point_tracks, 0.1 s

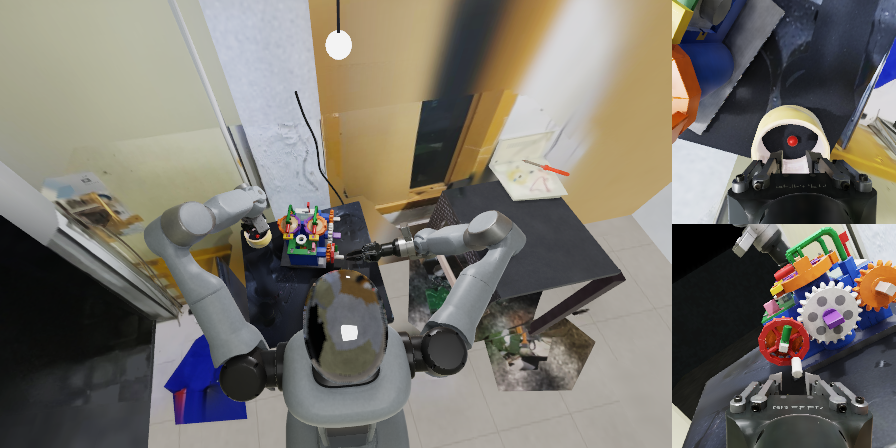R 49 121 1327, -96 19 19, 8 -45 89, 28. L -314 30 1393, -13 34 93, -82 49 -29, 29. Camera 1247, -2 -54 -84
0: (380.6, 250.7, 1.305)
1: (348.7, 259.9, 1.306)
2: (349.3, 253.1, 1.348)
10: (253.5, 221.0, 1.281)
11: (250.6, 234.7, 1.386)
12: (261.6, 228.5, 1.400)

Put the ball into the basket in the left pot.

0: (378.5, 238.4, 1.282)
1: (346.8, 247.7, 1.297)
2: (347.0, 244.9, 1.315)
10: (253.6, 221.0, 1.281)
11: (250.6, 234.7, 1.386)
12: (261.7, 228.4, 1.400)
